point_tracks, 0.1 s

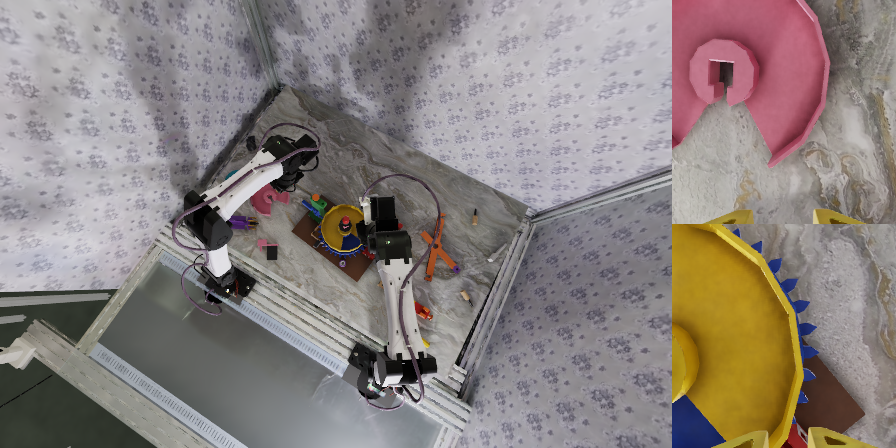R 102 7 779, -7 -15 99, 98 -22 4, 12. L -177 -135 862, -26 11 96, 74 -61 27, 18. Camera 942, 0 -23 -97
0: (378.9, 233.8, 0.661)
1: (364.5, 227.5, 0.779)
2: (374.6, 225.2, 0.780)
10: (286.2, 173.3, 0.747)
11: (288.0, 180.7, 0.867)
12: (278.9, 187.1, 0.856)

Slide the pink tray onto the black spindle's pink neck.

10: (288.7, 169.1, 0.760)
11: (287.2, 172.7, 0.877)
12: (279.7, 180.9, 0.869)
